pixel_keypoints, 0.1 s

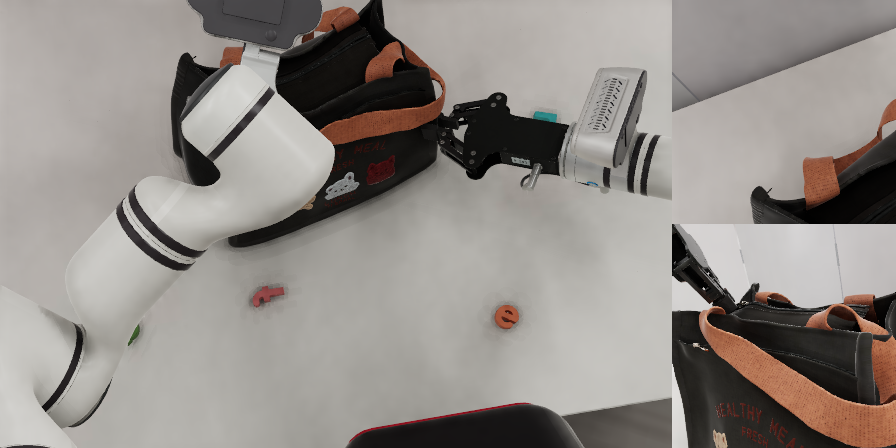R 103 -100 996, -88 -21 43, 39 -83 39, 10. L -83 -104 899, -9 -15 98, 97 21 12, 13. Camera 1038, 0 -26 -97

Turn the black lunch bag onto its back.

R712385500596366502602343498 L413339503432338503394324503
